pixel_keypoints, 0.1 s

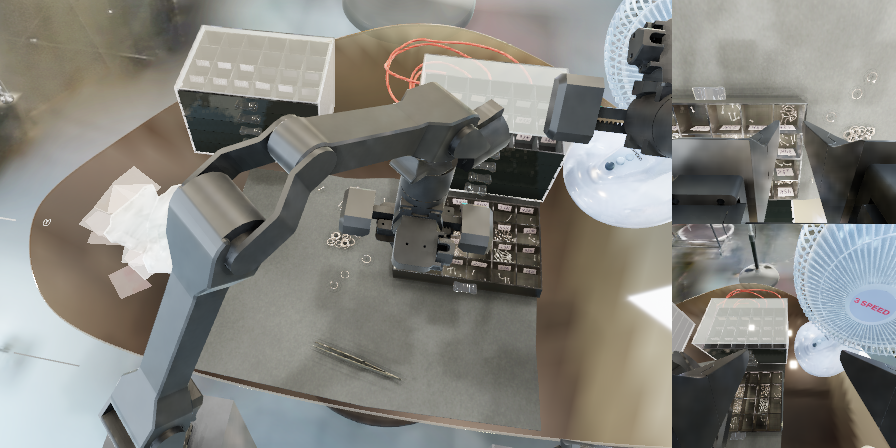R 306 -117 594, 13 -27 95, 99 14 -10, 85. L 98 35 764, -3 57 82, -99 -15 7, 21. Camera 702, 0 -56 -83

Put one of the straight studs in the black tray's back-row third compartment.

R837352500734325500840344499 L576443508547522507580528507
